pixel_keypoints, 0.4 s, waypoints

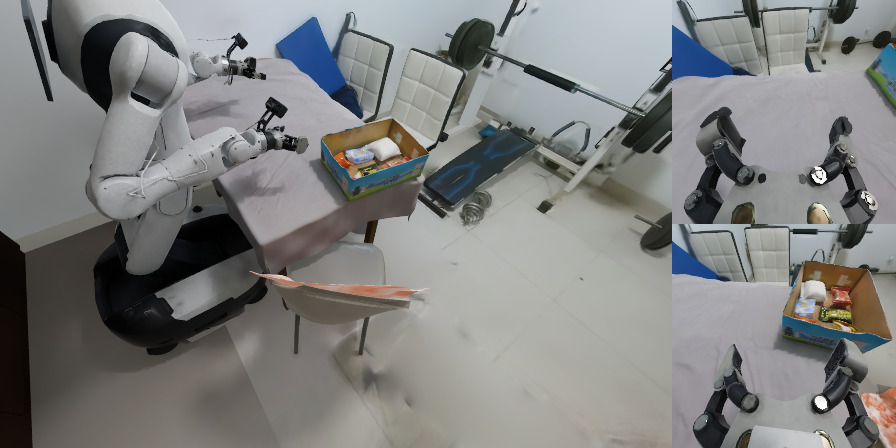R -135 -306 1020, 68 -34 65, 69 58 -43, 120. L -325 -672 1289, 85 -15 50, 45 69 -56, 120. Camera 782, 4 -64 -77

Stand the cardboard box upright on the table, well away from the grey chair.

R446373484463360487483384499
